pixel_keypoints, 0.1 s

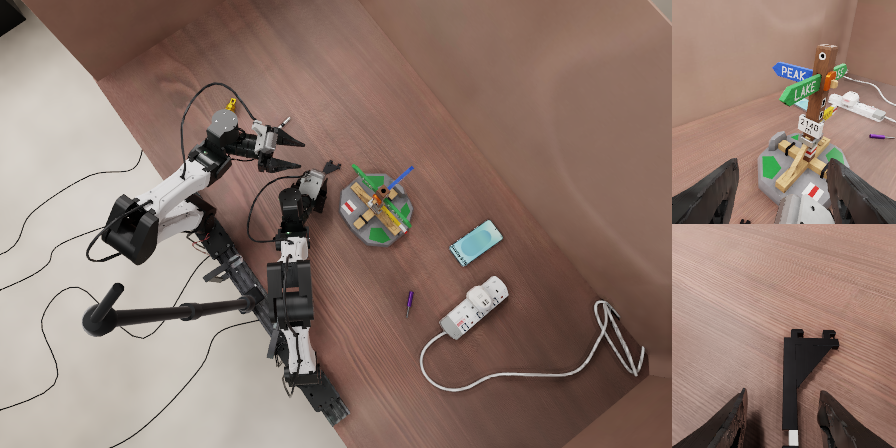R -51 -129 1421, 35 -71 61, 92 39 -7, 38. L -91 -166 1205, 98 17 8, -16 97 -19, 51. Camera 1406, 0 -15 -99

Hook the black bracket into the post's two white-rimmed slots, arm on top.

R469475503477427503492437504 L414384500460421499465375501
